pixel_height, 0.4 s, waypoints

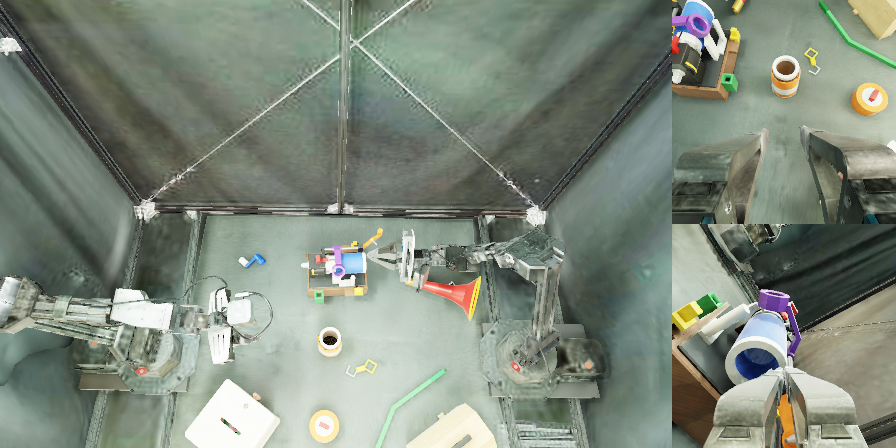R 100 1120 471, -100 1 -1, -1 -87 50, 0. L -173 1017 247, 64 76 8, 14 -2 -99, 25. Camera 1245, 1 89 45, 100 -1 0

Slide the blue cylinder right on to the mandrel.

R367257126500499500500 L255330228500500500501
